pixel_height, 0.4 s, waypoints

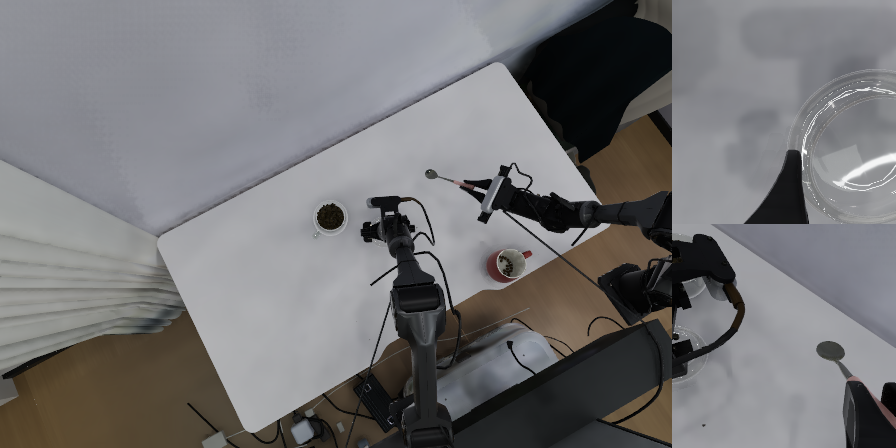R 330 1116 346, -74 49 46, 39 -23 89, 10. L 139 1291 266, 0 99 17, 100 -1 8, 74. Camera 1335, 0 98 22, 100 0 0

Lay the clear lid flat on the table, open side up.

R467186219500500500490 L388228037501501500484
